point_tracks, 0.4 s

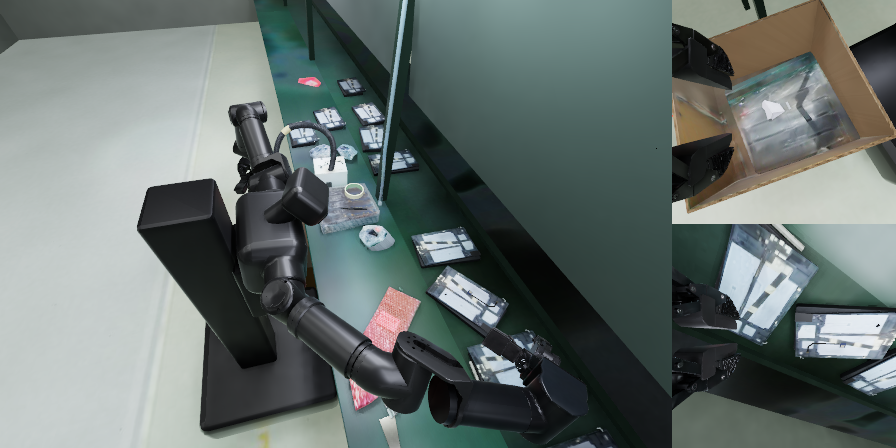R 544 351 842, 44 11 89, 48 -87 -13, 19. L -367 -112 1586, 24 69 68, -94 -3 35, 60. Camera 1019, -1 -66 -75
0: (538.2, 362.8, 0.735)
1: (527.8, 355.8, 0.844)
2: (535.8, 344.3, 0.839)
10: (256.4, 184.8, 1.504)
11: (259.4, 202.6, 1.600)
12: (272.5, 202.6, 1.572)

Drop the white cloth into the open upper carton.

0: (538.1, 362.7, 0.735)
1: (527.7, 355.9, 0.844)
2: (535.9, 344.2, 0.839)
10: (256.5, 185.0, 1.503)
11: (259.5, 202.9, 1.599)
12: (272.7, 202.9, 1.571)
